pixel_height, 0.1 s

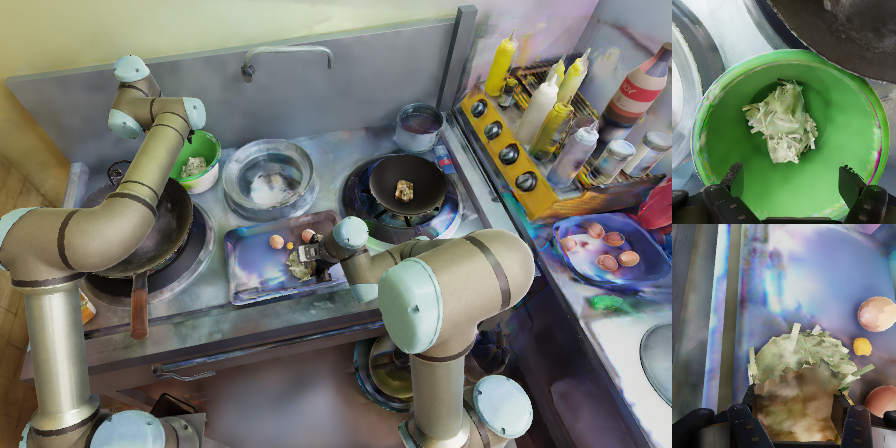R -93 1045 569, -38 90 23, -20 -32 93, 59. L -527 887 934, -2 98 21, -100 0 -8, 78. Camera 1085, -2 83 56, 100 2 0

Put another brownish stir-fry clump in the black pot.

R312264044500500500499 L177141198500500500499
